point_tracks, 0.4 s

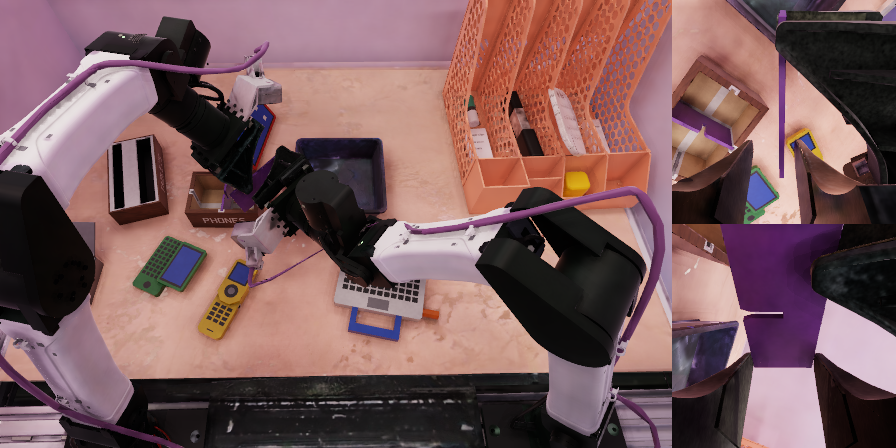R -81 -96 699, -62 -49 61, -33 -55 -77, 47. L -152 -74 676, 50 34 80, 62 51 -60, 34. Camera 701, 0 -48 -88
0: (331.2, 199.1, 0.625)
1: (295.4, 178.9, 0.725)
2: (278.6, 152.5, 0.673)
10: (183.5, 141.0, 0.581)
11: (250.1, 185.8, 0.660)
12: (234.1, 171.1, 0.693)

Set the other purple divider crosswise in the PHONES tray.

0: (331.2, 199.2, 0.625)
1: (289.9, 170.2, 0.707)
2: (284.7, 162.1, 0.691)
10: (186.3, 143.2, 0.583)
11: (246.9, 183.7, 0.672)
12: (240.9, 178.3, 0.684)
